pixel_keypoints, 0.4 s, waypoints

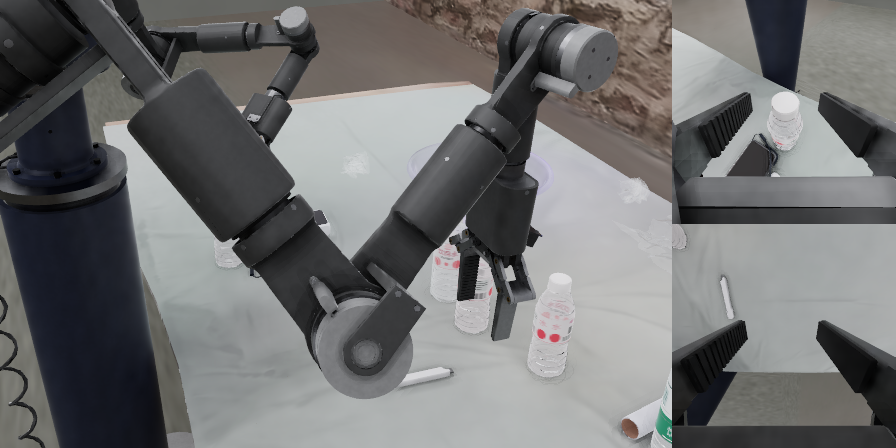R 175 112 879, -3 88 47, 34 45 -82, 74. L -212 -82 1400, -45 84 -32, -83 -26 49, 73. Camera 784, 0 -88 -48

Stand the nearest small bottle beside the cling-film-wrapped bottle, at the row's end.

R658509500 L419365499370431500408449498
